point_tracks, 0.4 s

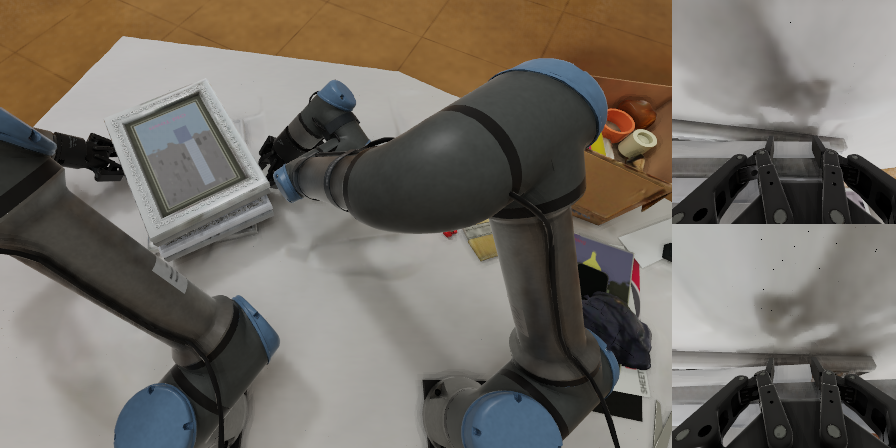R -200 -119 851, -68 49 55, 30 87 -39, 50. L -537 -159 864, 58 6 81, -44 -82 38, 51. Camera 754, 0 -42 -91
0: (286.9, 150.4, 0.785)
1: (257.0, 167.8, 0.865)
2: (262.6, 189.6, 0.837)
10: (78.7, 153.4, 0.767)
11: (131.3, 154.4, 0.877)
12: (136.7, 174.3, 0.850)

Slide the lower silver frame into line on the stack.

0: (286.6, 150.7, 0.783)
1: (256.7, 168.0, 0.864)
2: (262.2, 189.7, 0.836)
10: (79.8, 150.1, 0.769)
11: (132.3, 151.6, 0.879)
12: (137.4, 171.4, 0.853)
